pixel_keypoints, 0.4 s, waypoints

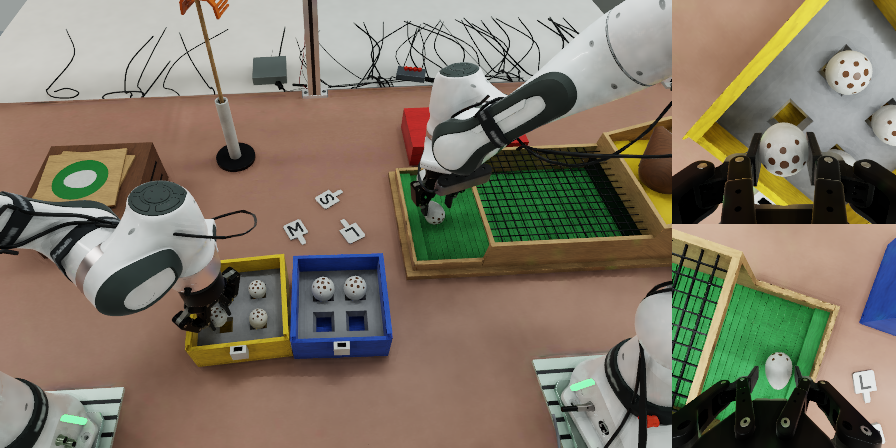R 239 -40 1029, 5 68 73, -94 29 -20, 62. L -225 179 823, 1 61 79, 63 -62 47, 37. Camera 869, 0 -60 -80

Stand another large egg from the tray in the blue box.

R605429512614477512581492511 L371596514396627511376655515
